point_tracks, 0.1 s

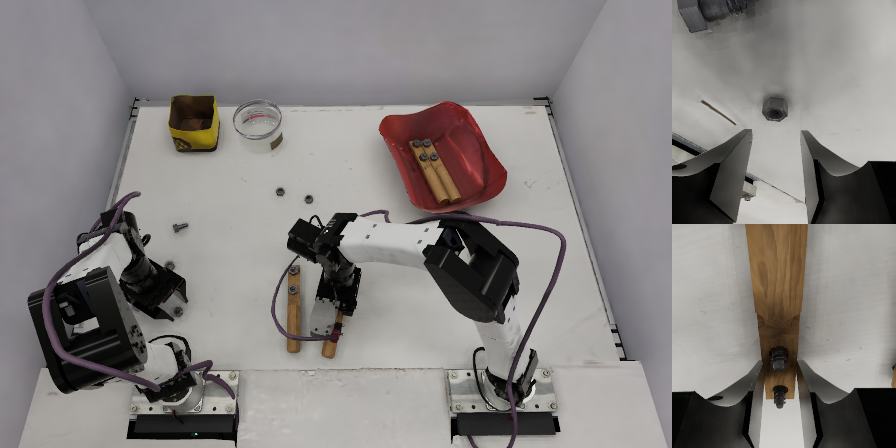R 13 136 1016, -1 61 79, -98 -17 12, 26. L -337 171 980, 0 49 87, 51 -75 43, 42. Camera 978, 0 -49 -87
0: (343.7, 256.2, 0.921)
1: (352.8, 289.2, 1.013)
2: (331.8, 285.1, 1.019)
10: (154.0, 284.5, 0.876)
11: (182.9, 294.5, 0.994)
12: (163.2, 319.3, 0.967)

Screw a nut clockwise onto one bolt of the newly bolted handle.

0: (343.6, 256.2, 0.921)
1: (357.7, 290.1, 1.012)
2: (326.8, 284.1, 1.020)
10: (154.0, 284.5, 0.876)
11: (183.0, 294.3, 0.994)
12: (163.1, 319.4, 0.967)
